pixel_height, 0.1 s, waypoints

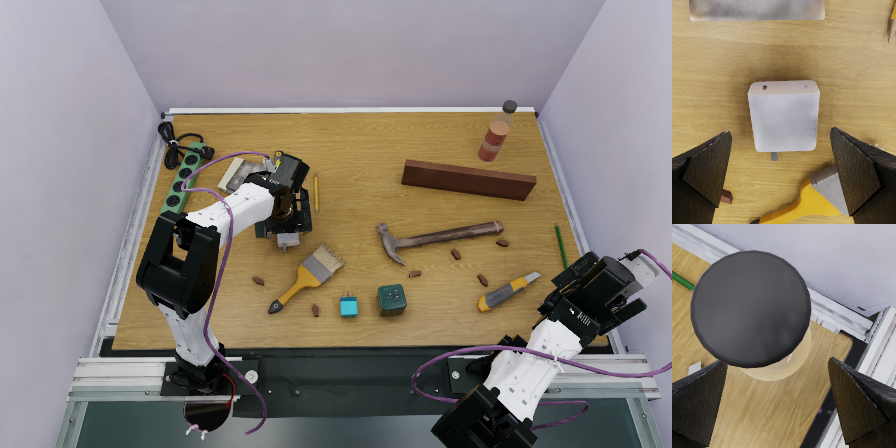R 531 832 307, 73 53 43, 51 0 -86, 82. L -128 902 501, -5 93 37, 99 0 13, 80. Camera 942, 0 87 50, 100 0 0

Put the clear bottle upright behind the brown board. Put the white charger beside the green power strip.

R597288108503499495460 L287234021499500501460
